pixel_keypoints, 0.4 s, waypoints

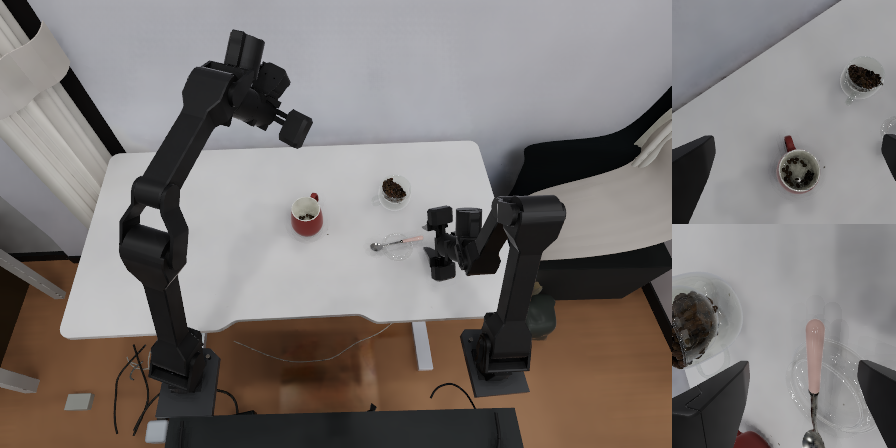R 242 38 1097, -34 -17 93, 11 97 22, 55. L -109 -212 844, 35 -3 93, 82 50 -29, 86. Camera 1032, 1 -51 -86

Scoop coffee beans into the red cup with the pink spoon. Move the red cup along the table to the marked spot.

R633532422602490428603542432 L416327500
